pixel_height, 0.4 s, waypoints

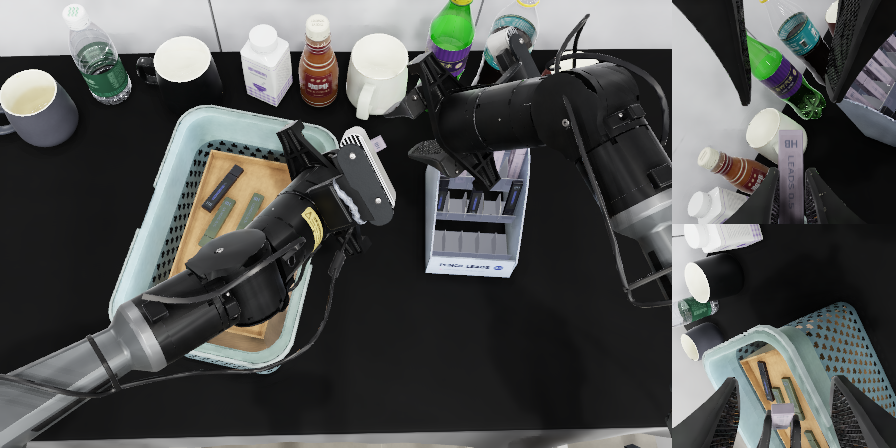R 85 579 365, -51 77 38, 53 63 -57, 45. L 29 596 340, 44 46 77, 49 59 -64, 13. Camera 856, 1 91 41, 100 -1 0

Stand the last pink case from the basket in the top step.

R387139278501500504499 L359154268503502499496
